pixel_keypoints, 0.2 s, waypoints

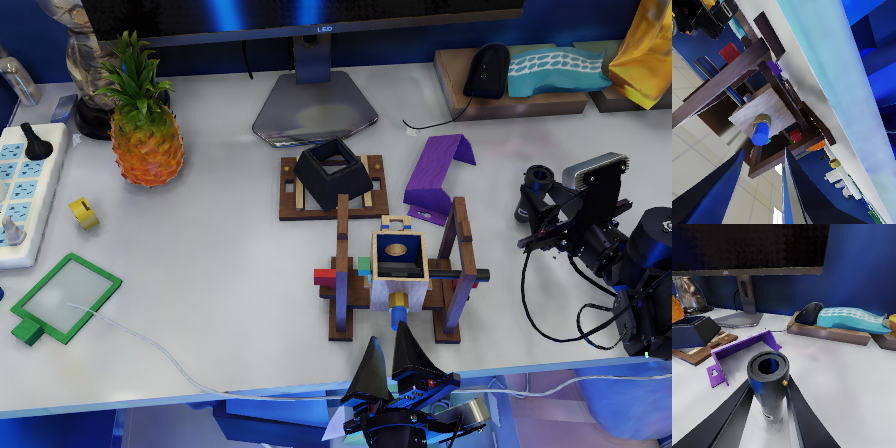R 271 -46 707, -41 -64 65, 91 -31 27, 31. L 59 127 575, -1 -78 62, -57 51 64, 44. Camera 607, 0 -61 -80

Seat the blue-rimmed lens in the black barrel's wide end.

R766534494694445496705438485 L549833476522684490550638479
